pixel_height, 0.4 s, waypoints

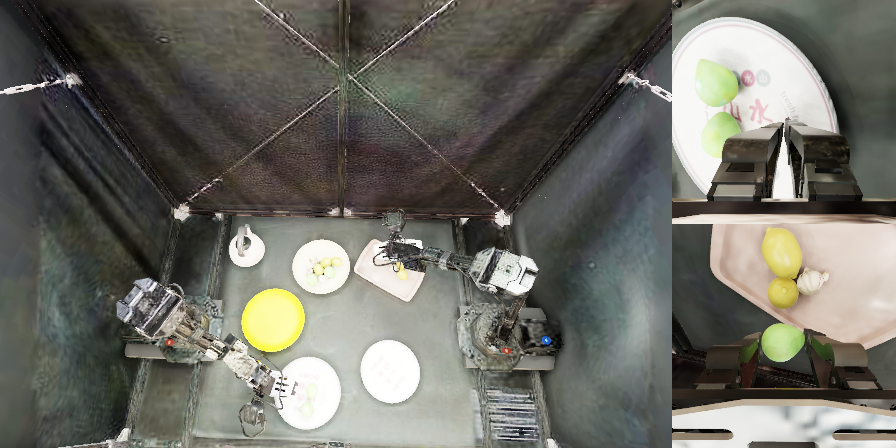R 209 1185 493, 20 91 37, -97 22 -1, 42. L -140 1235 65, 40 89 -22, -87 45 19, 0. Camera 1252, 0 89 45, 100 0 0

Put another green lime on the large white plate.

R380276081496446510458 L288390011502500503500
